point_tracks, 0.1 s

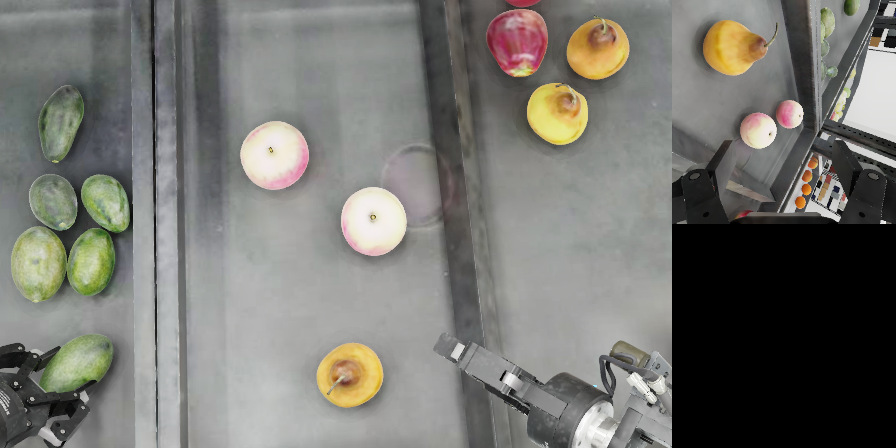R 126 135 1091, -69 -35 63, -50 -39 -77, 80. L -310 173 1233, 43 -25 87, -75 -63 19, 53. Camera 1274, 0 -28 -96
0: (553.0, 408.5, 1.016)
1: (476.7, 368.7, 1.130)
2: (437.0, 339.9, 1.053)
10: (-2.0, 413.5, 1.129)
11: (49.0, 351.3, 1.240)
12: (93.0, 392.7, 1.226)

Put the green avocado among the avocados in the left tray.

0: (552.7, 408.3, 1.016)
1: (476.6, 368.7, 1.130)
2: (436.5, 339.6, 1.053)
10: (0.4, 414.6, 1.132)
11: (43.3, 345.1, 1.245)
12: (103.1, 401.1, 1.226)
